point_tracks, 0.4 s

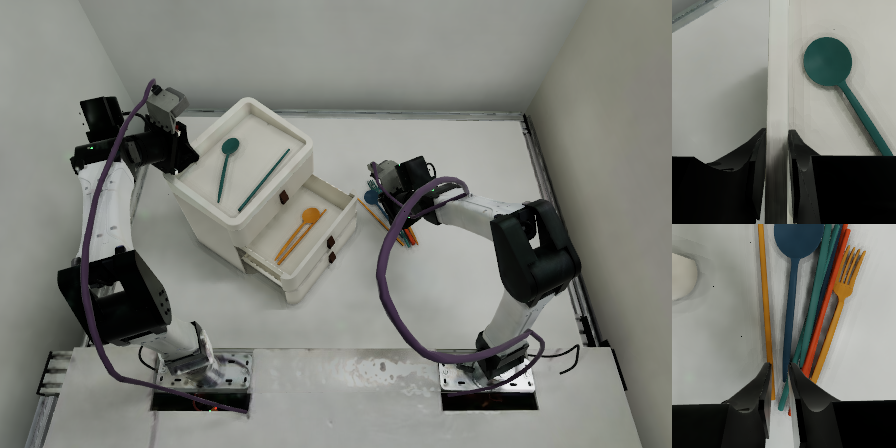R 149 -10 1059, -30 2 95, 80 -54 26, 11. L -307 -151 886, 48 -35 81, 83 48 -28, 16. Camera 964, 2 -50 -87
0: (418.1, 218.2, 0.945)
1: (390.3, 223.3, 1.055)
2: (399.8, 216.6, 1.063)
10: (142.2, 165.8, 0.790)
11: (196.8, 155.9, 0.881)
12: (184.3, 148.5, 0.891)

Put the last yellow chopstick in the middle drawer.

0: (415.4, 219.5, 0.955)
1: (386.0, 225.2, 1.062)
2: (395.2, 218.6, 1.072)
10: (142.2, 165.8, 0.790)
11: (194.0, 154.3, 0.884)
12: (187.1, 150.1, 0.889)
